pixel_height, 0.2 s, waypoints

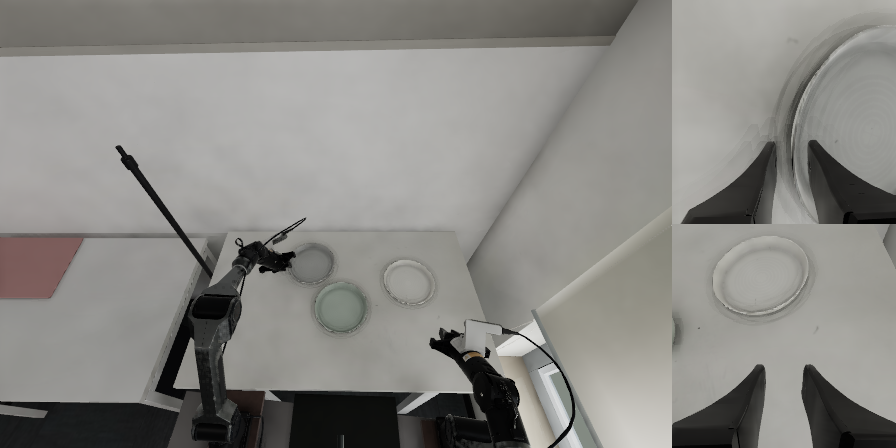R 291 763 246, -2 70 72, 98 16 -13, 23. L -209 889 547, 30 90 31, 89 -38 24, 19. Camera 921, -2 76 65, 100 2 0

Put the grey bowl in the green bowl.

R443321148465505519498 L289268019500500500501
